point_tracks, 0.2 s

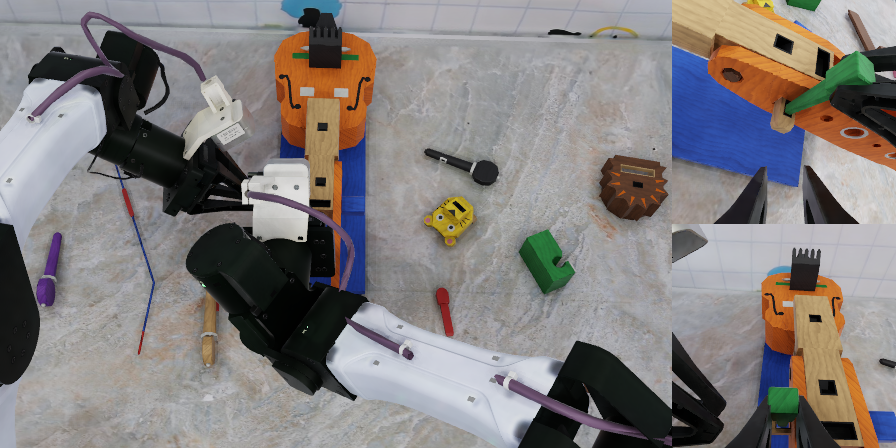R -50 -29 788, 4 -68 74, 100 0 -5, 13. L -99 -30 822, 80 38 47, 16 62 -77, 18. Camera 841, 2 -47 -88
0: (279.3, 278.0, 0.700)
1: (274.6, 197.1, 0.789)
2: (304.8, 197.0, 0.788)
10: (151.0, 151.7, 0.766)
11: (249.4, 207.2, 0.808)
12: (247.2, 187.5, 0.837)

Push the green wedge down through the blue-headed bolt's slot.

0: (278.4, 278.4, 0.701)
1: (280.6, 197.7, 0.790)
2: (299.0, 197.7, 0.789)
10: (151.0, 151.7, 0.766)
11: (249.5, 207.1, 0.808)
12: (247.3, 187.6, 0.837)
